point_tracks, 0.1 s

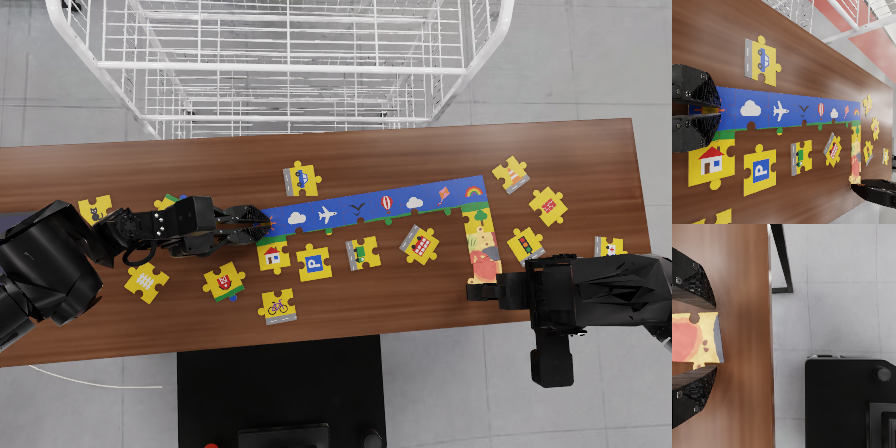R 271 115 896, -8 12 99, -99 5 -9, 57. L -122 0 869, 70 -5 71, 17 98 -10, 6. Camera 929, 9 -12 -99
0: (521.3, 290.5, 0.777)
1: (512.5, 288.7, 0.899)
2: (469.5, 291.3, 0.892)
10: (200.5, 227.8, 0.784)
11: (264.9, 231.7, 0.868)
12: (262.6, 216.7, 0.870)

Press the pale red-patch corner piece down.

0: (521.3, 290.6, 0.777)
1: (514.6, 288.6, 0.900)
2: (467.5, 291.5, 0.892)
10: (199.4, 229.4, 0.787)
11: (263.1, 233.3, 0.872)
12: (260.8, 218.8, 0.874)
